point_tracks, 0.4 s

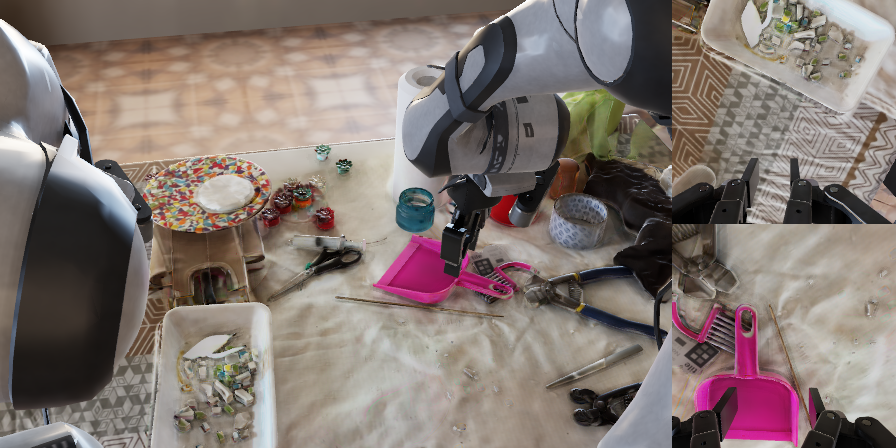R 177 46 1195, -6 76 64, -47 55 -69, 62. L -295 117 970, 0 77 63, 53 54 -66, 30. Camera 887, 0 -77 -63
0: (474.7, 189.8, 1.118)
1: (471.4, 240.5, 1.223)
2: (450.3, 273.9, 1.167)
10: (57.2, 246.9, 0.894)
11: (86.6, 339.5, 0.953)
12: (72.5, 312.9, 0.986)

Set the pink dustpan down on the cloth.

0: (475.1, 181.2, 1.145)
1: (477.5, 232.5, 1.248)
2: (454.9, 264.5, 1.194)
10: (57.2, 246.9, 0.894)
11: (86.6, 339.7, 0.953)
12: (72.4, 312.7, 0.986)
